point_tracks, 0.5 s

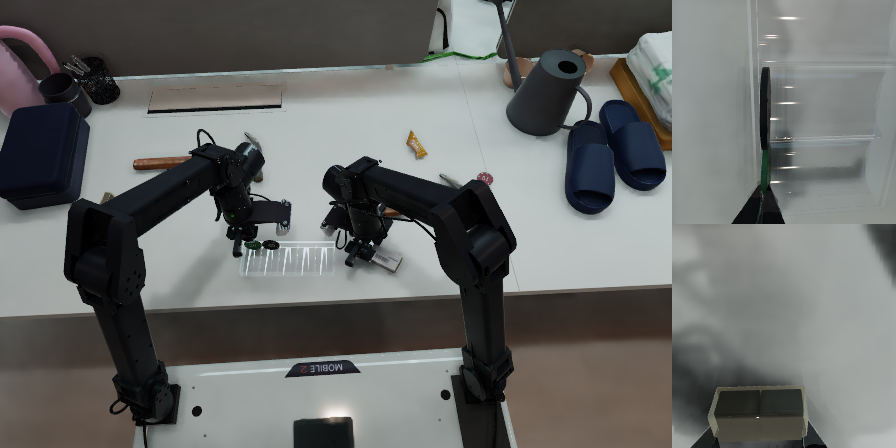R 80 59 912, 17 56 81, 51 -75 42, 38. L -185 33 899, 8 57 82, -1 82 -57, 2. Camera 842, -2 -49 -87
0: (366.5, 219.5, 0.815)
1: (366.2, 261.1, 0.900)
2: (378.7, 240.6, 0.924)
10: (235.4, 205.7, 0.800)
11: (250.1, 243.3, 0.893)
12: (251.5, 234.8, 0.905)

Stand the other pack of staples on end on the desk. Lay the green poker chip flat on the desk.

0: (365.3, 210.9, 0.790)
1: (367.2, 251.2, 0.879)
2: (376.0, 236.8, 0.896)
10: (231.1, 195.4, 0.773)
11: (246.8, 234.9, 0.866)
12: (248.1, 227.0, 0.877)
